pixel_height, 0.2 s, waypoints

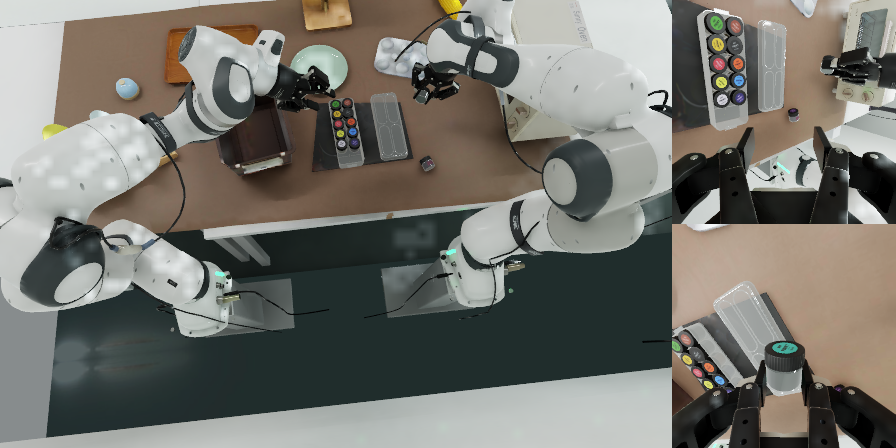R 229 958 653, -28 96 -4, 90 25 -36, 33. L -41 830 560, 69 71 13, 70 -70 13, 57. Camera 1086, -1 96 28, 100 1 0

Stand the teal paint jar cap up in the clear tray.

R414098140506474508467 L325098258500501499501
